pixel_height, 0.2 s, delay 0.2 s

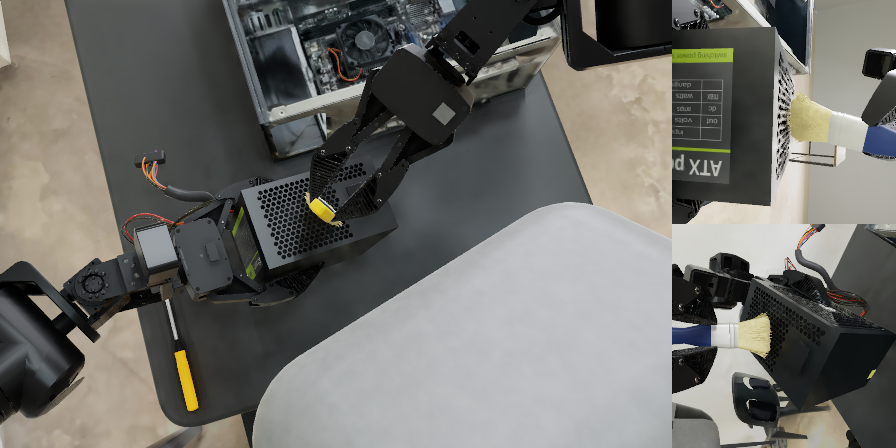R -7 555 124, -60 55 -58, 76 15 -64, 20. L -26 698 128, 90 28 34, 35 0 -94, 89. Camera 883, 0 98 18, 100 0 0

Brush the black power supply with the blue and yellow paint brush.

R352196315500501499480 L314225185500500500460
